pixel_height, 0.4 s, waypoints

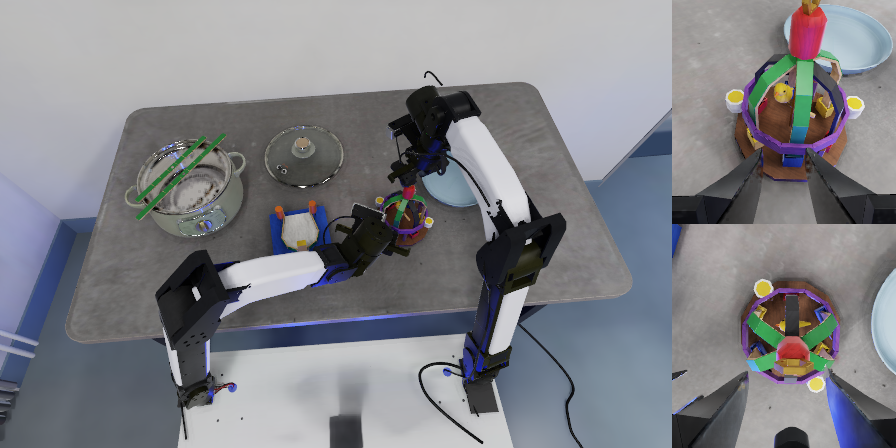R 156 685 510, -11 98 16, 85 1 53, 46. L 91 759 429, 41 55 73, 89 -7 -45, 26. Camera 891, -2 87 50, 100 2 0

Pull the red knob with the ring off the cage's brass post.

R415180202498501497501 L390226127507503502499
